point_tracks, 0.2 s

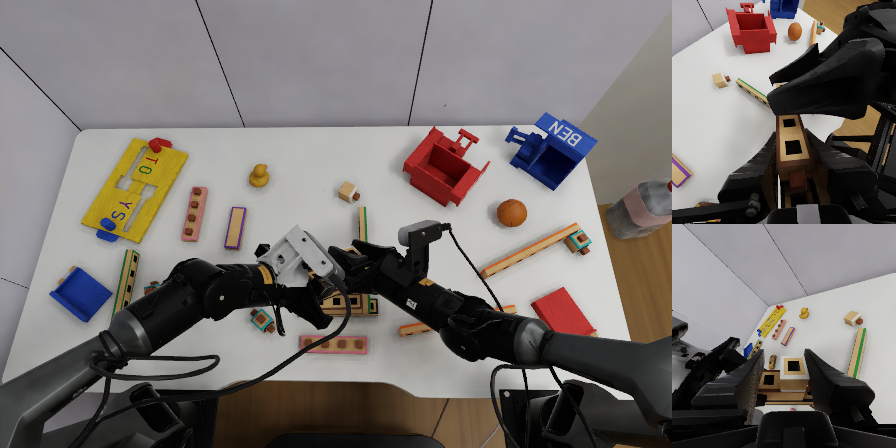R 17 43 684, -71 -42 57, 67 -12 74, 53. L -23 91 681, 59 8 80, 62 59 -51, 31. Camera 854, -4 -40 -92
0: (407.6, 288.8, 0.616)
1: (331.4, 255.0, 0.657)
2: (361.3, 247.1, 0.711)
10: (267.0, 284.3, 0.585)
11: (331.6, 292.4, 0.668)
12: (311.8, 270.9, 0.694)

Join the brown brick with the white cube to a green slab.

0: (416.9, 296.4, 0.613)
1: (340.0, 263.6, 0.658)
2: (370.4, 254.4, 0.710)
10: (264.7, 288.1, 0.586)
11: (322.2, 291.8, 0.678)
12: (314.7, 283.4, 0.689)
